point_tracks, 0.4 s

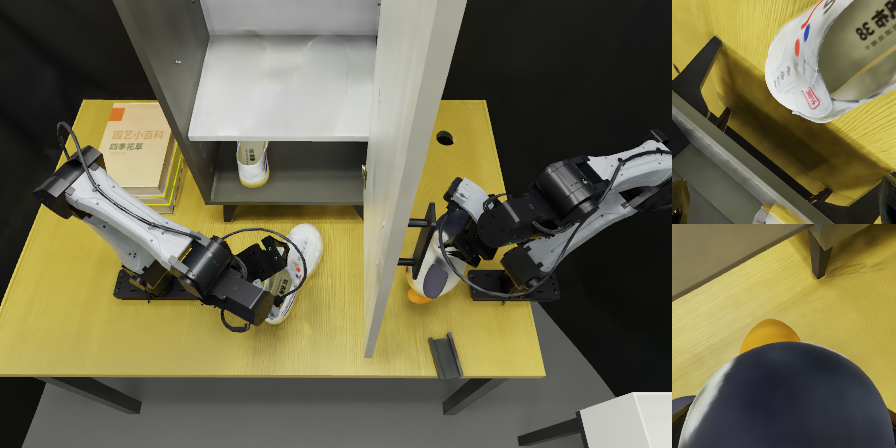R 222 15 866, -52 13 85, 53 -73 43, 79. L -137 70 932, 39 -19 90, -78 46 43, 92. Camera 998, 0 -51 -86
0: (508.2, 224.2, 0.765)
1: (443.4, 252.2, 0.845)
2: (465.5, 213.3, 0.888)
10: (232.9, 276.3, 0.824)
11: (248.6, 270.3, 0.956)
12: (288.1, 246.5, 0.908)

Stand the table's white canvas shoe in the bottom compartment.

0: (508.1, 224.1, 0.765)
1: (448.2, 243.8, 0.854)
2: (461.1, 221.0, 0.879)
10: (234.9, 290.5, 0.817)
11: (244.1, 280.4, 0.949)
12: (292.9, 275.2, 0.909)
